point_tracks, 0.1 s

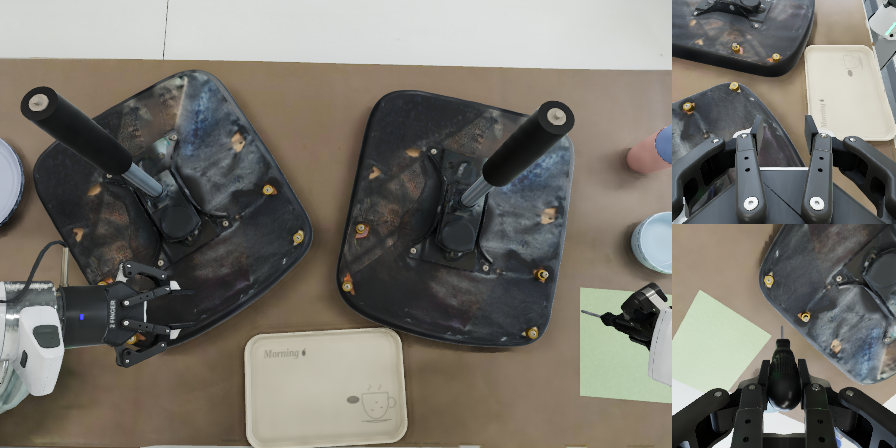R 378 130 544, 9 5 100, -53 -84 8, 26. L -219 123 628, 72 7 69, 5 99 -15, 45. Camera 874, 1 -15 -99
0: (708.5, 350.0, 0.425)
1: (645.8, 342.4, 0.542)
2: (624.3, 310.9, 0.546)
10: (95.7, 314.9, 0.545)
11: (186.5, 331.3, 0.623)
12: (186.5, 286.0, 0.633)

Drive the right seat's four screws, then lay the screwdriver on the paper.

0: (680.6, 303.9, 0.463)
1: (621.1, 301.8, 0.581)
2: (610.0, 290.7, 0.583)
10: (95.8, 314.8, 0.545)
11: (186.5, 331.1, 0.624)
12: (186.5, 286.1, 0.633)
